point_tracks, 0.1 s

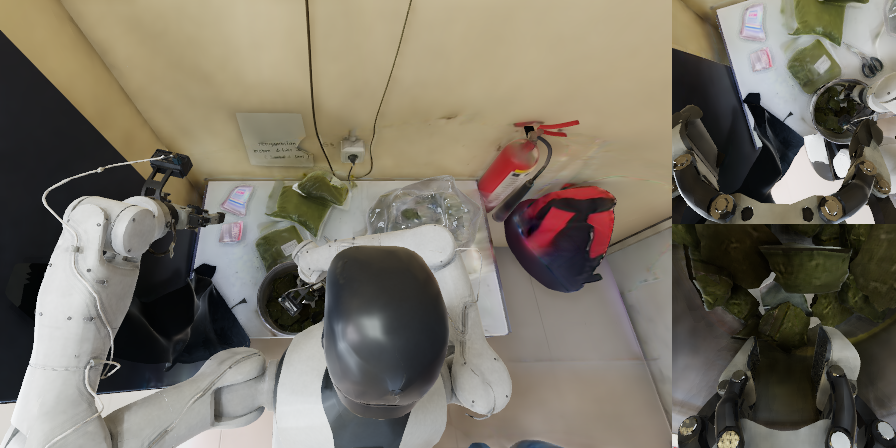R -82 209 1119, -9 47 88, -71 -65 27, 50. L -312 -29 748, 11 -14 98, 97 21 -7, 120. Camera 1183, 2 -41 -91
0: (312.3, 274.8, 1.013)
1: (318.6, 294.3, 1.110)
2: (304.1, 279.5, 1.129)
10: (162.5, 217.1, 0.629)
11: (225.6, 217.6, 0.742)
12: (166.1, 204.2, 0.753)

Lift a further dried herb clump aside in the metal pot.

0: (312.3, 275.5, 1.015)
1: (319.2, 295.3, 1.111)
2: (303.6, 279.7, 1.131)
